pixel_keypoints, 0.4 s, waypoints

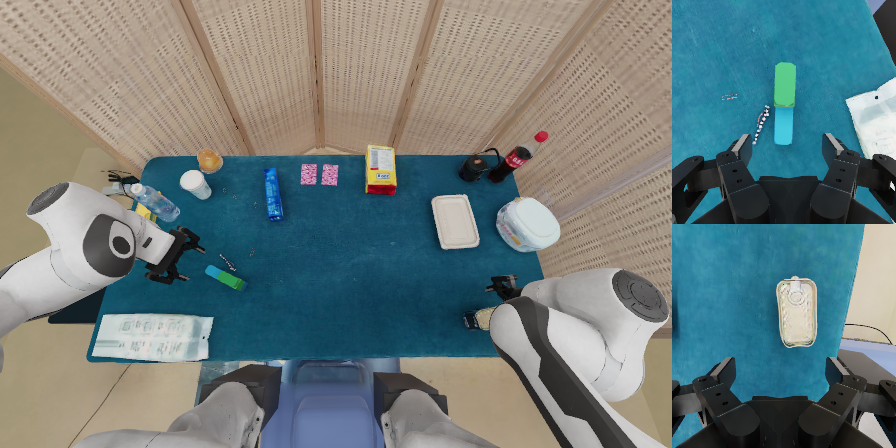R 398 211 652, -1 36 93, 14 93 -36, 85. L -381 105 696, 21 45 87, -38 86 -35, 66. Camera 853, 1 -37 -93

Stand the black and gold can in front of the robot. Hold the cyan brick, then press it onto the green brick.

R699631541657605533674667533 L325532556350578548368536545
